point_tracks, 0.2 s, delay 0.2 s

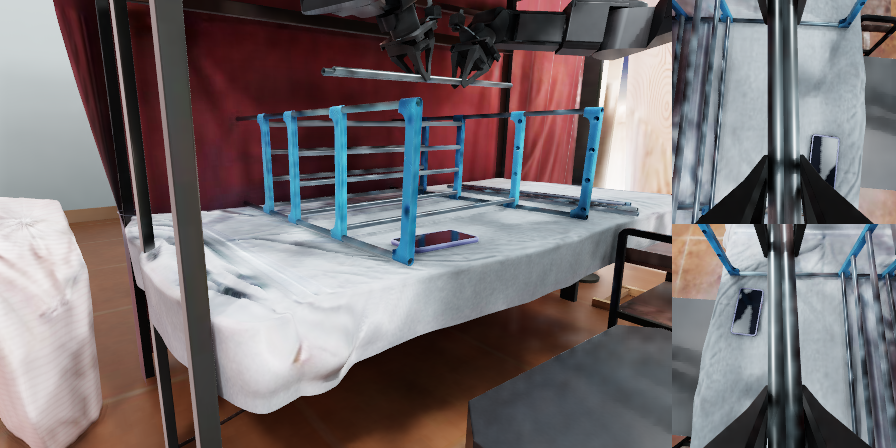R 282 -322 915, -46 88 -16, -60 -17 78, 23. L 178 -309 837, 43 75 49, 60 16 -78, 23. Camera 210, -1 -97 -22
0: (481.0, 40.2, 0.934)
1: (468.0, 81.6, 0.898)
2: (452.1, 83.6, 0.932)
10: (401.1, 17.2, 0.778)
11: (429.5, 74.0, 0.820)
12: (413.7, 76.6, 0.853)

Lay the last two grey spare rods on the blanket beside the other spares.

0: (481.0, 40.2, 0.934)
1: (463.6, 82.1, 0.908)
2: (456.3, 83.1, 0.923)
10: (401.2, 17.0, 0.777)
11: (428.2, 74.1, 0.823)
12: (414.9, 76.3, 0.851)
